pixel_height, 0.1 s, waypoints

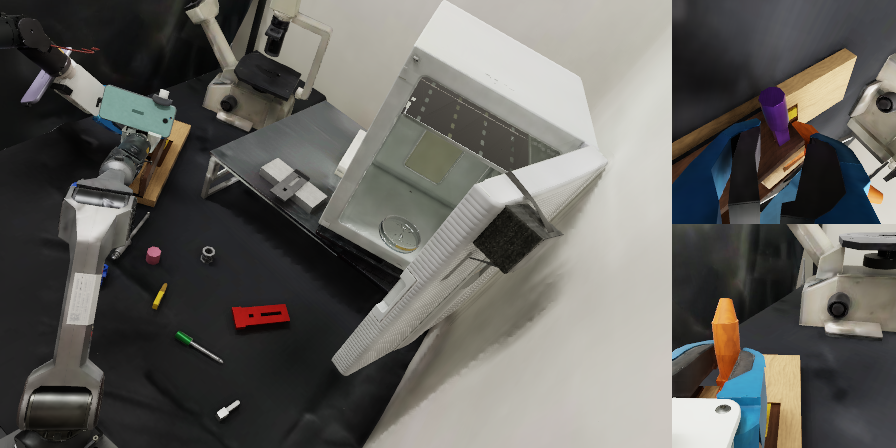R -195 764 1032, 4 18 98, 100 -1 -4, 21. L -253 784 1002, 56 72 41, 11 -55 83, 33. Camera 867, 26 66 71, 93 -37 0

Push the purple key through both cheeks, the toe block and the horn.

R166119104500503502523 L115118084500498502495
